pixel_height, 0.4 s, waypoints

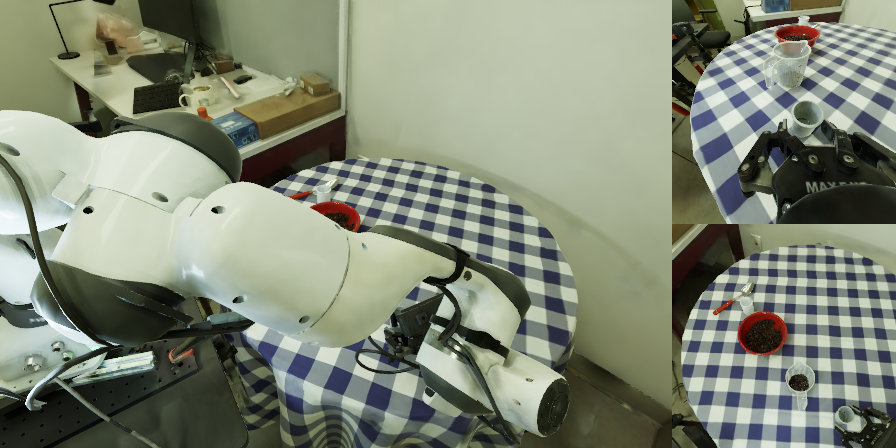R 136 636 412, -36 59 72, 90 1 44, 63. Camera 672, 0 65 76, 100 0 0

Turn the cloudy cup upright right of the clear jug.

R401324041500500500499
